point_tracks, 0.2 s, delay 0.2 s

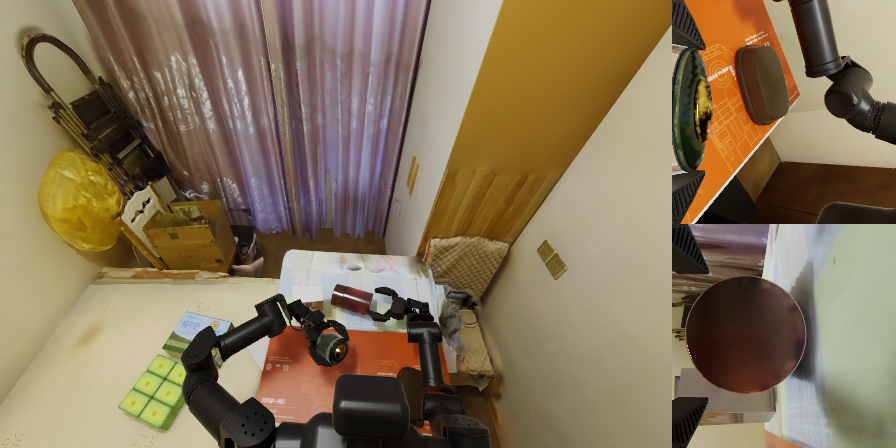R 143 345 1257, -88 -14 46, -43 65 -63, 108. L 23 484 1016, 72 69 6, -58 64 -50, 102. Camera 1237, 0 -70 -72
0: (392.9, 306.7, 1.201)
1: (372.2, 288.4, 1.297)
2: (362.1, 311.3, 1.217)
10: (318.7, 333.2, 1.008)
11: (332.4, 370.0, 0.985)
12: (351.2, 340.7, 1.047)

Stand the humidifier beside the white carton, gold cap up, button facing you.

0: (393.9, 307.2, 1.197)
1: (373.1, 288.9, 1.293)
2: (363.1, 311.9, 1.212)
10: (318.7, 333.2, 1.008)
11: (335.7, 364.8, 0.996)
12: (348.2, 345.4, 1.036)
